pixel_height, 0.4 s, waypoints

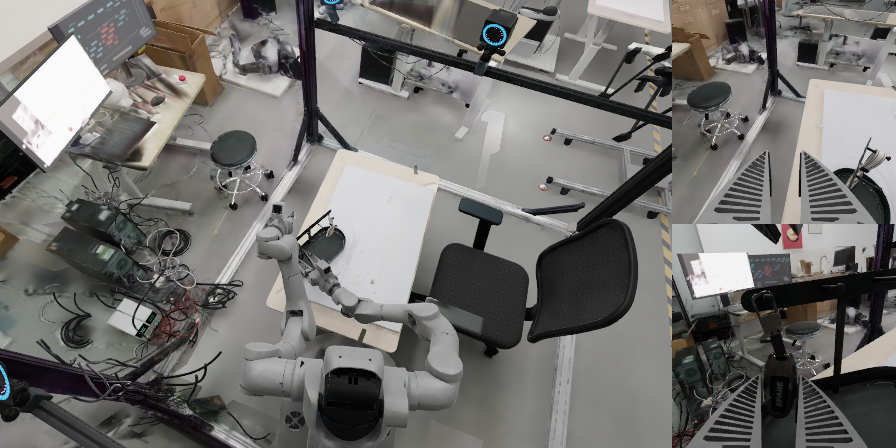R -128 1414 671, -61 27 74, 79 15 60, 41. L -179 1230 782, 8 64 76, 99 0 -11, 35. Camera 1500, 2 86 51, 100 -2 0

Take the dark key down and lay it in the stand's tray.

R301256093500500500459 L288213270500500500501
